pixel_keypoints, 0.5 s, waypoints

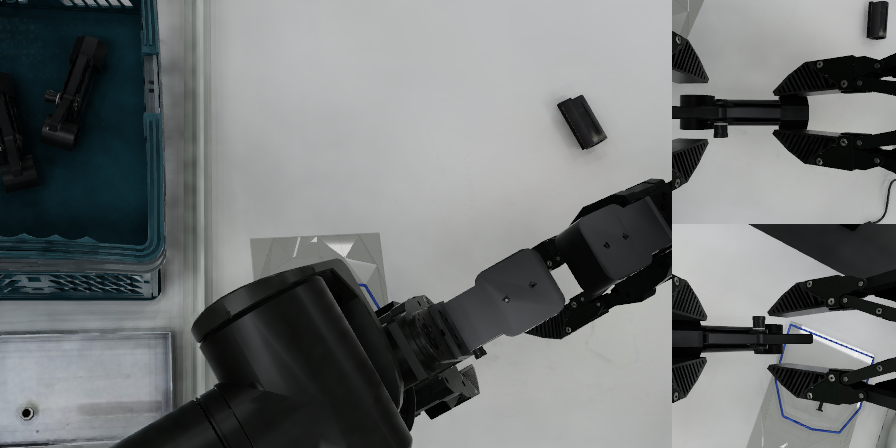R 176 74 808, -46 45 77, -47 -86 22, 30. L 99 113 799, 34 6 94, 47 86 -22, 46. Camera 846, 24 -27 -93

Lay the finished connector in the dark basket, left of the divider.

R783538500697636504685607496 L575706531616706532604675520
